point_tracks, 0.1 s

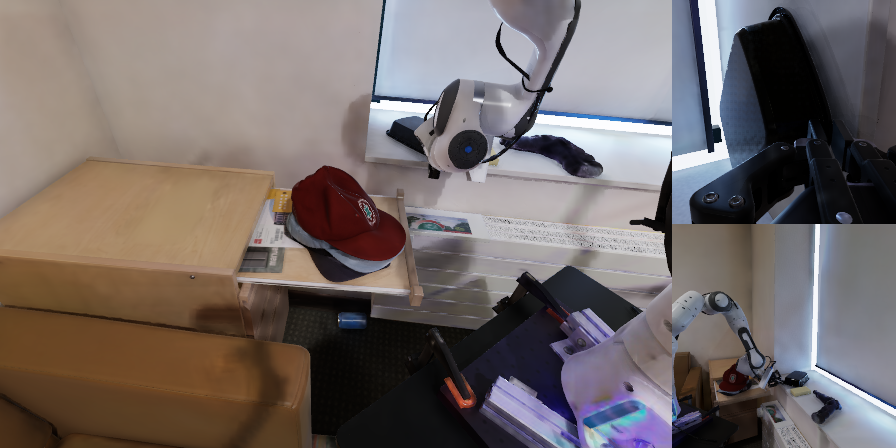R 276 -197 929, 11 -18 98, -14 97 19, 14. Camera 489, 6 -77 -63
0: (441.5, 153.5, 0.812)
1: (434.1, 148.8, 0.926)
2: (431.7, 160.8, 0.932)

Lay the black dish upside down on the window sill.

0: (441.9, 144.8, 0.809)
1: (432.9, 146.6, 0.927)
2: (431.2, 158.5, 0.930)
